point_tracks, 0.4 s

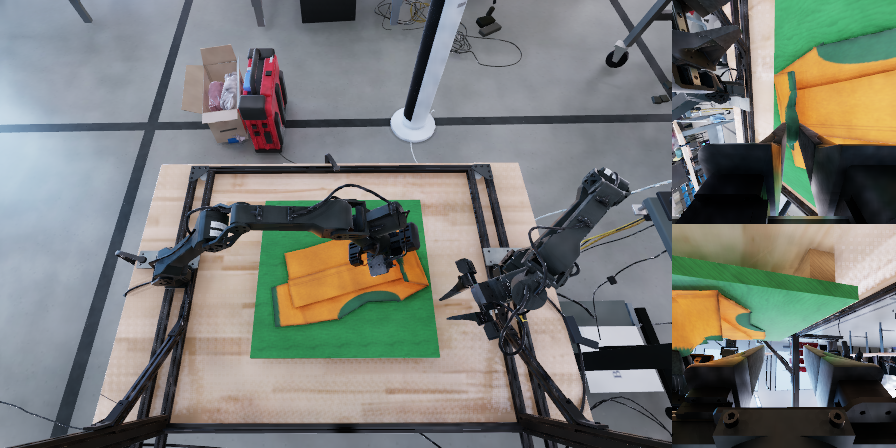R 261 196 766, -79 43 44, 26 88 -40, 40. L 152 75 822, 61 38 69, -79 30 54, 12. Camera 931, -1 -42 -91
0: (500.2, 290.5, 0.713)
1: (443.2, 295.4, 0.778)
2: (453.4, 320.9, 0.754)
10: (370.9, 237.5, 0.739)
11: (391.3, 255.7, 0.831)
12: (402.6, 252.6, 0.814)

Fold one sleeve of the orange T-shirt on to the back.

0: (500.2, 290.5, 0.714)
1: (443.2, 295.5, 0.778)
2: (453.3, 320.8, 0.754)
10: (370.8, 238.9, 0.745)
11: (392.1, 256.4, 0.835)
12: (399.2, 254.5, 0.824)
